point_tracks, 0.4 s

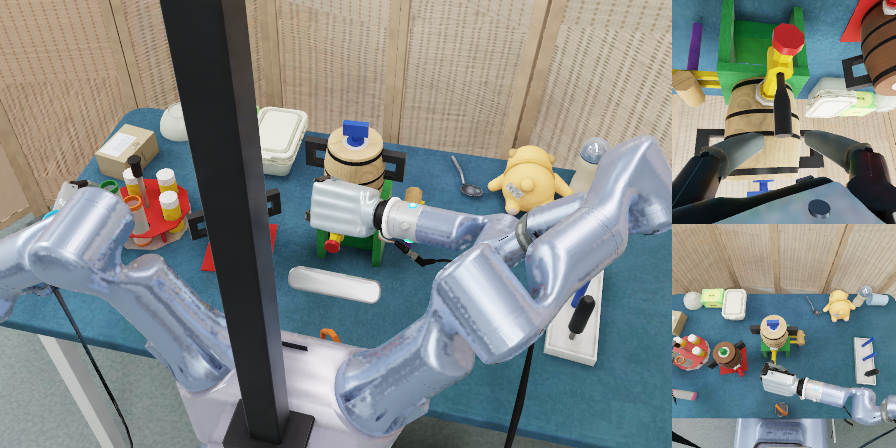R 1 -21 1128, -1 -10 99, -100 -5 -1, 30, tips 3 73 131, 5 126 139, -7 87 84, -25 86 81, -44 91 80. L -472 -57 1383, 71 -17 68, -65 -52 56, 37, tips 0 65 136, 1 125 145, 11 83 87, 29 84 82, 48 90 80. Camera 1050, 0 -69 -72
0: (337.2, 218.1, 1.009)
1: (351.0, 212.1, 1.128)
2: (321.9, 210.7, 1.128)
3: (0.003, 0.073, 0.131)
4: (0.005, 0.126, 0.139)
5: (-0.007, 0.087, 0.084)
6: (-0.025, 0.086, 0.081)
7: (-0.044, 0.091, 0.080)
10: (52.0, 205.0, 1.301)
11: (103.7, 189.9, 1.398)
12: (116.2, 203.3, 1.367)
13: (0.000, 0.065, 0.136)
14: (0.001, 0.125, 0.145)
15: (0.011, 0.083, 0.087)
16: (0.029, 0.084, 0.082)
17: (0.048, 0.090, 0.080)

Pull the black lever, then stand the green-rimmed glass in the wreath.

0: (337.0, 218.3, 1.009)
1: (352.8, 212.4, 1.128)
2: (319.9, 210.7, 1.128)
3: (0.003, 0.074, 0.131)
4: (0.005, 0.125, 0.138)
10: (54.7, 210.5, 1.306)
11: (107.3, 196.4, 1.399)
12: (116.4, 206.5, 1.377)
14: (0.001, 0.124, 0.145)
